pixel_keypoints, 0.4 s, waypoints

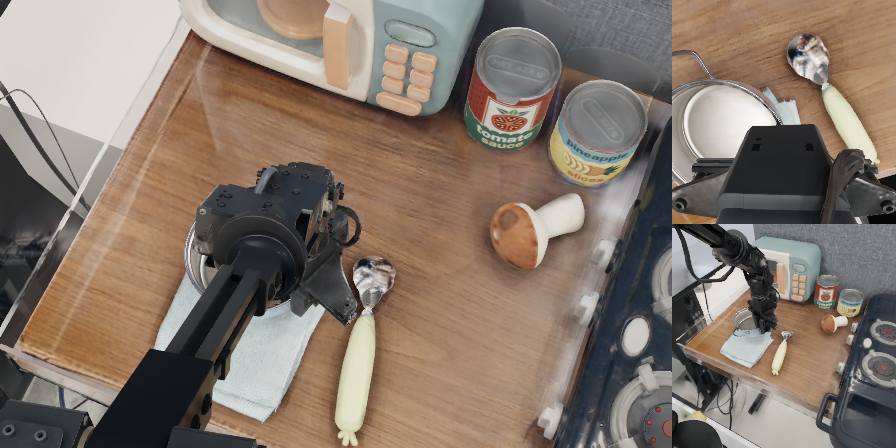R -27 48 759, -1 41 91, 73 63 -27, 6. Camera 770, 0 -40 -91

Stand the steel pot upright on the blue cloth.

R436575491435652492453681493
